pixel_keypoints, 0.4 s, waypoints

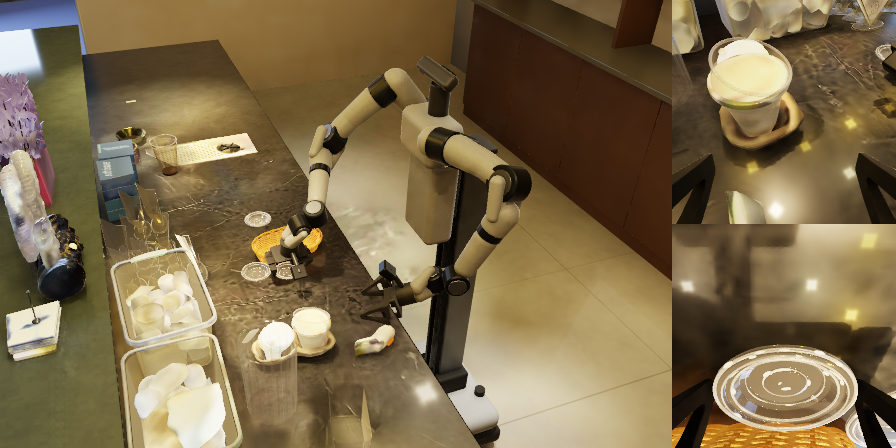R -148 143 1996, -9 69 72, -92 22 -32, 89. L 77 209 1686, -93 26 25, 7 -57 82, 89. Camera 1261, 0 -83 -56

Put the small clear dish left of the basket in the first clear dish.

R454530500468562499438574501
